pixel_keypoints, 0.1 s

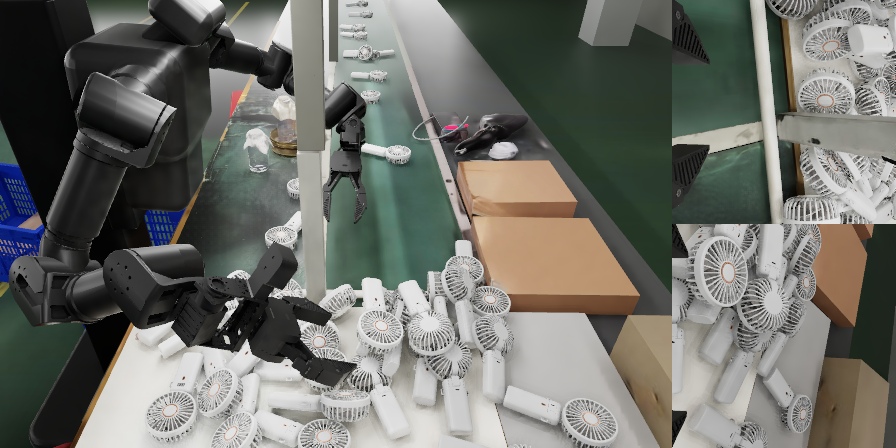R 18 199 811, 77 31 56, 35 54 -77, 108. L 14 -11 1260, -8 98 -18, -99 -6 11, 63. Camera 804, 0 -83 -56

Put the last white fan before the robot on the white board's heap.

L503422520480486522515491520
